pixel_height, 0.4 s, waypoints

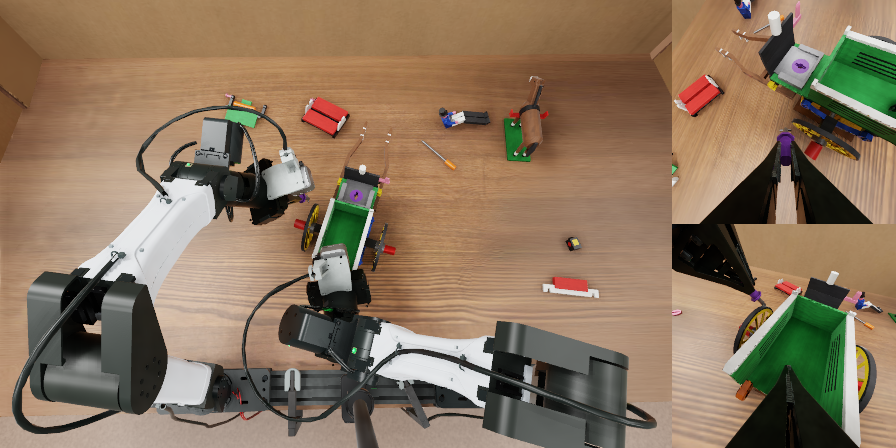R -1 692 171, -6 44 90, 98 -14 14, 0. L -82 673 286, 60 77 24, 27 8 -96, 12. Camera 791, 0 95 32, 100 0 0

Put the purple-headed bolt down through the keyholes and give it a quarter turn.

R338262085494497496500 L307182141501524534488
